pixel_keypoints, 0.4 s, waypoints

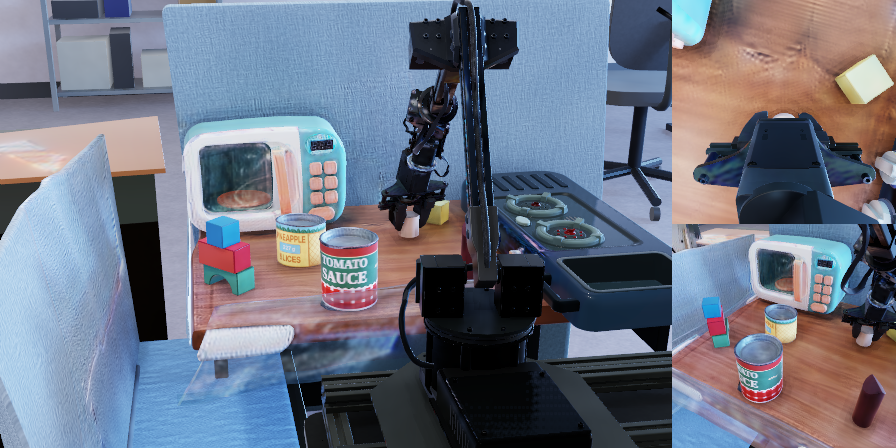R 102 -9 1219, -14 76 63, 92 -15 37, 28. Camera 442, -1 -94 -35

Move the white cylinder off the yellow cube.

R589390501559497501586491499
